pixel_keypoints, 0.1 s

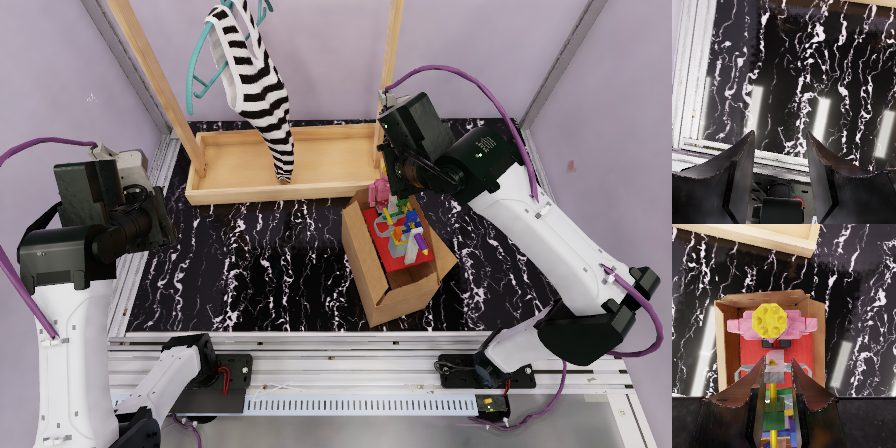R 113 -80 672, -15 -21 97, 96 -26 9, 20. L -323 15 650, -12 -22 97, 98 -16 8, 43. Camera 853, -2 -51 -86

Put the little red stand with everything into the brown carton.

R577459529549445523558442521 L297541500345508500307516499
